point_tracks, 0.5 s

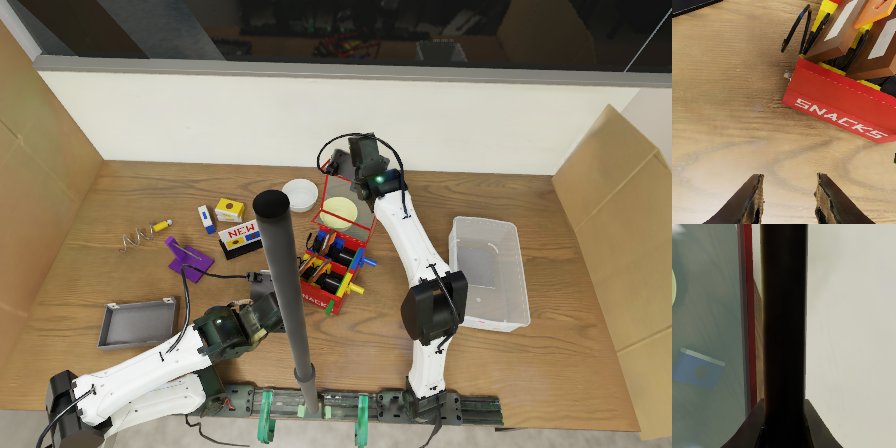R 85 -142 944, 8 -30 95, 32 -90 -31, 14. L -143 189 867, 12 -11 99, 99 0 -12, 26. Camera 1008, 2 -54 -84
0: (369.5, 177.0, 0.830)
1: (366.7, 174.8, 0.949)
2: (371.3, 162.2, 0.939)
10: (258.7, 323.5, 0.748)
11: (285.0, 304.4, 0.864)
12: (265.8, 304.0, 0.869)

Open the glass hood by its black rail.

0: (372.0, 174.8, 0.834)
1: (368.1, 172.4, 0.953)
2: (371.7, 161.8, 0.945)
10: (258.7, 323.6, 0.748)
11: (284.9, 304.5, 0.864)
12: (265.9, 304.1, 0.869)
